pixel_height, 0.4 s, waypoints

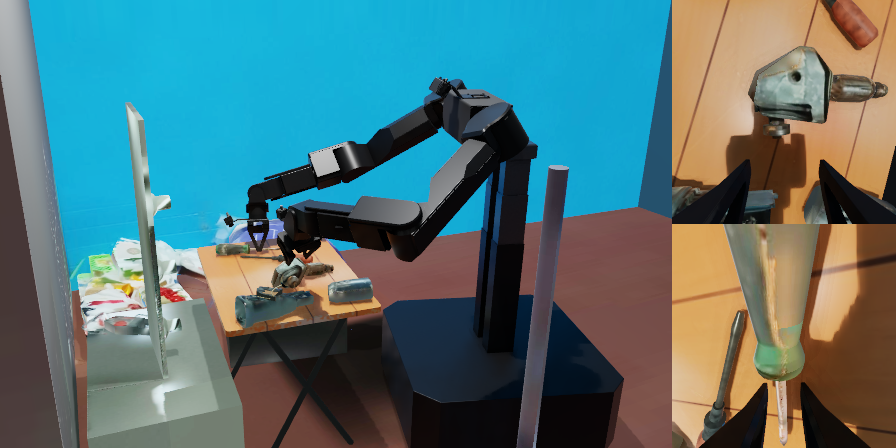R -242 799 1971, 4 96 -28, -12 28 95, 25. L -105 710 1674, -13 90 42, 83 -13 55, 52. Camera 817, 0 34 94, 100 0 0

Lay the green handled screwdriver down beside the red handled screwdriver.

R259247019500500500475 L297258107500500500501
